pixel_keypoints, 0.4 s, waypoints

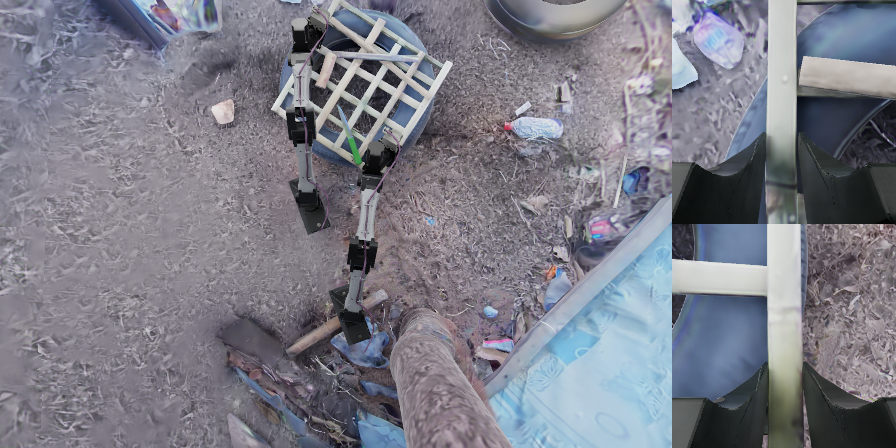R 223 -279 1804, 58 -61 54, 80 53 -26, 27. L -61 -737 1836, 41 -75 52, 87 50 4, 26. Camera 2010, -3 -5 -100

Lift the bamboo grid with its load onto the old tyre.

R542415505555386504562392506 L470239504487217505480211506
